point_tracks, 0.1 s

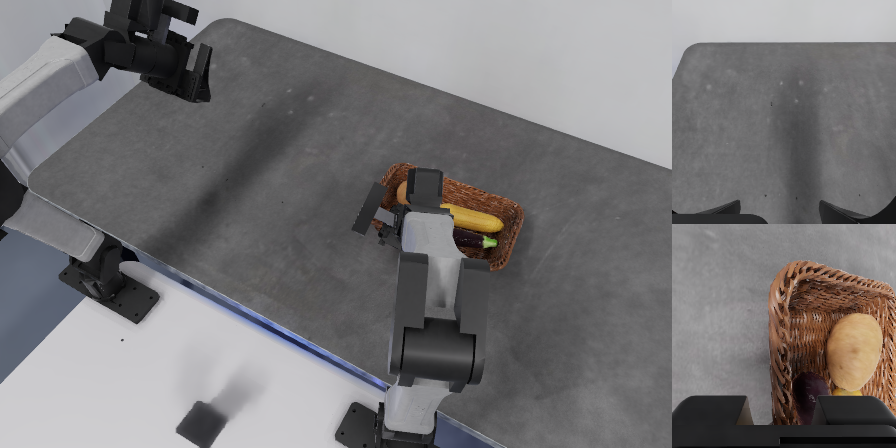R 171 40 995, -1 7 100, 44 -89 7, 11. L -276 -250 989, 35 -13 93, 87 41 -27, 74. Camera 895, 0 -59 -81
0: (439.0, 242.7, 0.876)
1: (422.3, 252.3, 0.994)
2: (429.4, 237.4, 0.996)
10: (146.1, 84.1, 0.877)
11: (209.8, 100.0, 0.976)
12: (170.1, 83.2, 1.001)

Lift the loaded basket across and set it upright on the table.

0: (421.8, 222.9, 0.861)
1: (405.4, 226.8, 0.981)
2: (408.6, 216.6, 0.981)
10: (146.2, 84.1, 0.877)
11: (209.8, 100.1, 0.976)
12: (170.2, 83.3, 1.001)
